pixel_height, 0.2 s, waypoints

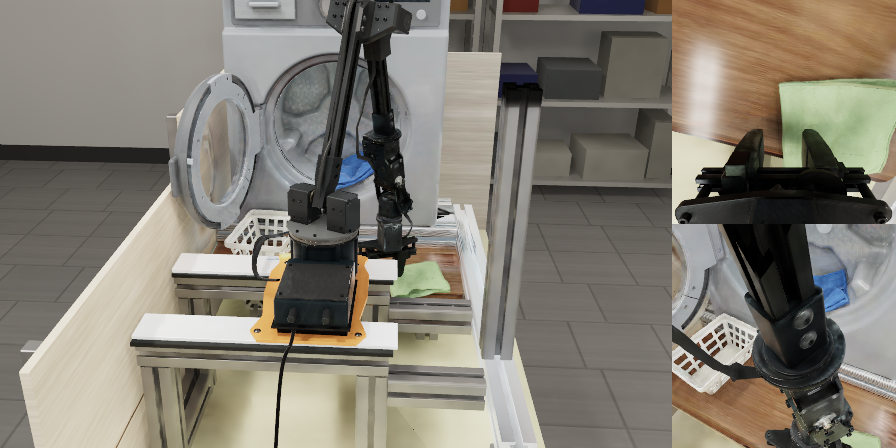R 81 551 1060, 0 100 1, 98 -1 20, 34. Camera 580, 0 40 91, 100 0 0

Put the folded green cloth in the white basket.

R386275020500500500501
